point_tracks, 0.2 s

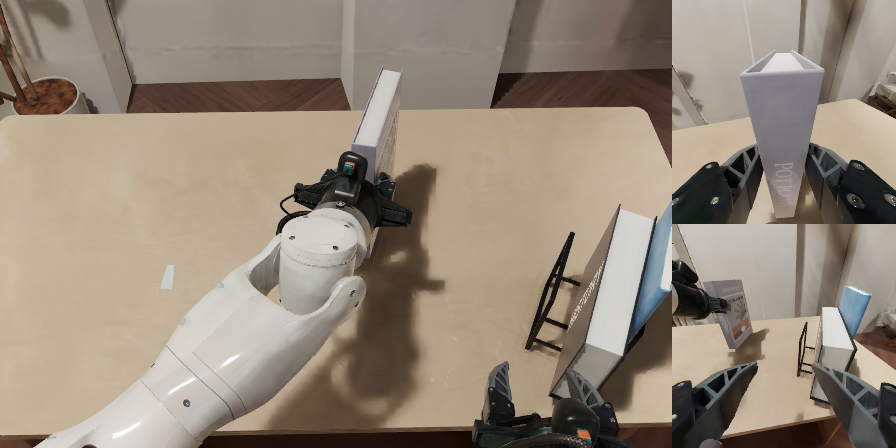R 215 160 699, 10 -54 83, 99 11 -5, 70. L 42 -62 879, 26 -45 85, 96 22 -18, 31. Camera 831, 0 -61 -79
0: (556.1, 468.8, 0.598)
1: (493.9, 367.9, 0.701)
2: (578.5, 378.3, 0.696)
10: (344.7, 217.2, 0.777)
11: (385.2, 181.8, 0.875)
12: (348.8, 173.9, 0.884)

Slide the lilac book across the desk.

0: (559.5, 472.8, 0.611)
1: (512.4, 371.6, 0.716)
2: (595.7, 392.5, 0.704)
10: (367.0, 209.8, 0.791)
11: (386.6, 171.1, 0.893)
12: (372.0, 168.9, 0.895)
